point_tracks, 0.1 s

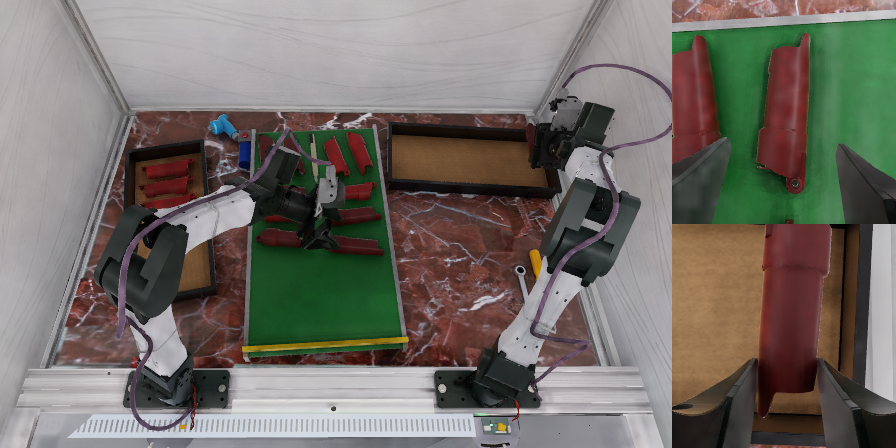R 493 -163 1105, 2 -31 95, 100 0 -2, 37. L 1 13 972, 87 29 39, -5 85 -52, 64. Camera 952, 1 -51 -86
0: (563.2, 165.9, 0.991)
1: (528.8, 156.4, 1.105)
2: (552.5, 156.4, 1.104)
10: (284.4, 213.0, 0.925)
11: (335.2, 247.5, 0.950)
12: (337.2, 213.4, 0.994)

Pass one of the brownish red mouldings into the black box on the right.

0: (562.7, 167.3, 0.995)
1: (532.9, 157.7, 1.109)
2: (547.9, 157.8, 1.108)
10: (285.2, 213.7, 0.928)
11: (336.0, 246.6, 0.955)
12: (337.8, 215.5, 0.995)
